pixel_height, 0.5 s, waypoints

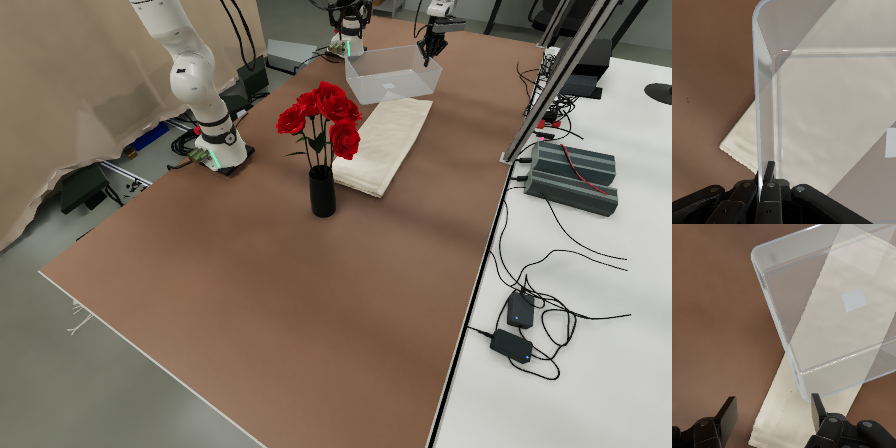R 42 404 1085, 6 100 -1, 100 -6 -5, 67. L 367 560 1225, -8 100 -4, -96 -8 -26, 3. Camera 779, -2 81 58, 100 2 0

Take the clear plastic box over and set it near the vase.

R347052312501480499493 L425070222502516499497
